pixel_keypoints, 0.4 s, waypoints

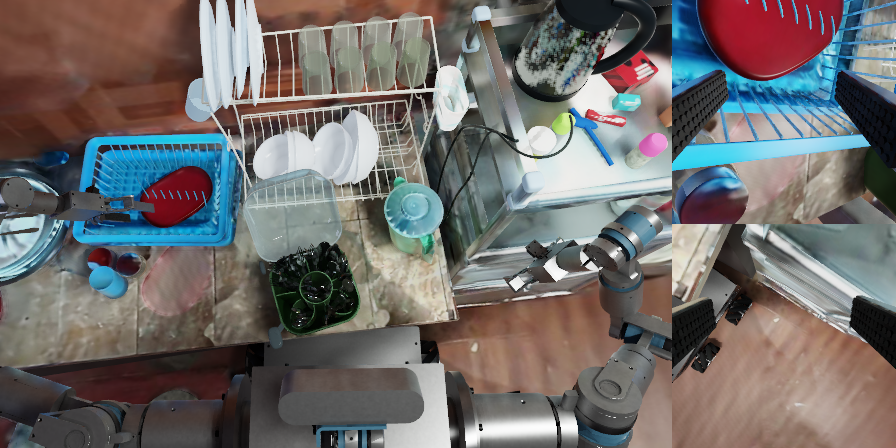R 433 100 1164, -1 14 99, 78 -62 10, 92. L -493 -27 1263, 46 7 89, 86 -28 -42, 76. Camera 1321, -1 -34 -94

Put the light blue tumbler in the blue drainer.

R707559500 L243476421294497448257476429
